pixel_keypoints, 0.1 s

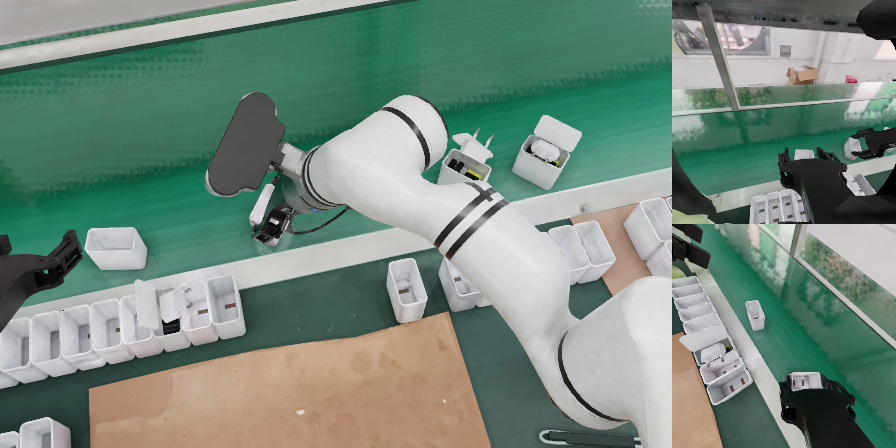R -80 -22 758, -37 11 92, 35 -90 25, 61. L -296 21 611, -4 -44 90, 100 -7 1, 62. Camera 706, 0 -48 -87

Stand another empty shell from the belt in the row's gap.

R467454508429500513442455500
